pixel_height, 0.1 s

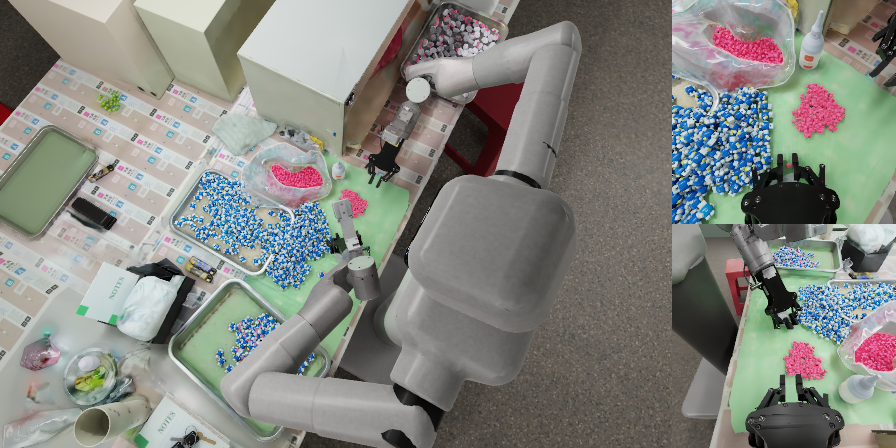R 110 1033 436, -41 53 -74, -88 0 48, 15. L 18 1085 294, -19 79 59, 95 0 30, 13. Camera 1106, 0 96 29, 100 0 0

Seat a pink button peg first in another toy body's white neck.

R375181073500500500499 L342237014500500500501
